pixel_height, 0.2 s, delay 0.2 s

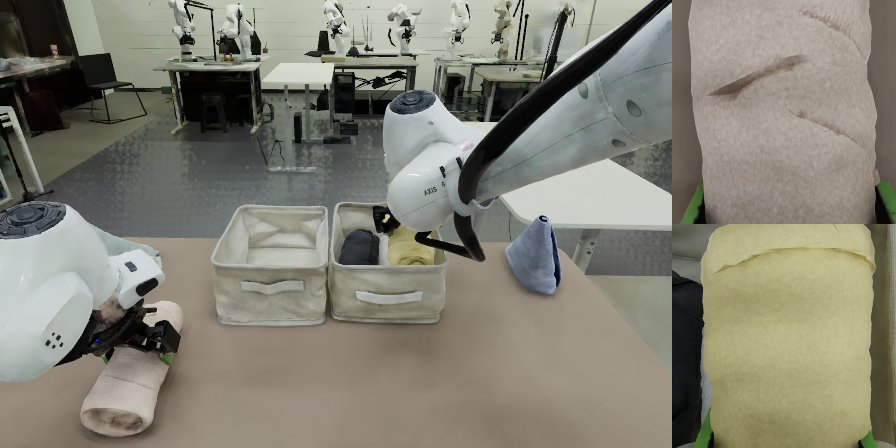R 156 436 731, 14 90 41, 99 -13 -4, 69. L -320 521 471, -1 95 32, 100 0 3, 85. Camera 556, 0 49 87, 100 -1 0

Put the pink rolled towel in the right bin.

R409234127500500500511 L142358036501500500444
